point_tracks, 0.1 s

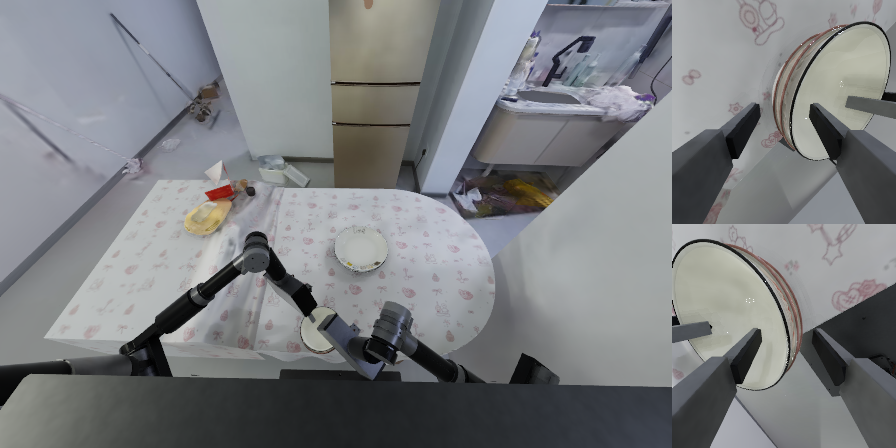R -2 331 638, -27 40 88, 71 69 -10, 44. L -86 271 682, 34 78 52, 68 19 -71, 42. Base. Camera 775, -1 -63 -78
0: (349.0, 345.4, 0.533)
1: (327.2, 334.0, 0.641)
2: (343.7, 351.1, 0.635)
10: (289.4, 289.5, 0.619)
11: (313.5, 320.0, 0.660)
12: (301.2, 310.2, 0.704)
base: (0.000, 0.000, 0.000)

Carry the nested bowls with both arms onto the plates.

0: (349.2, 346.6, 0.534)
1: (327.1, 334.6, 0.642)
2: (343.5, 351.7, 0.636)
10: (289.5, 289.9, 0.621)
11: (313.6, 320.5, 0.661)
12: (301.1, 310.5, 0.706)
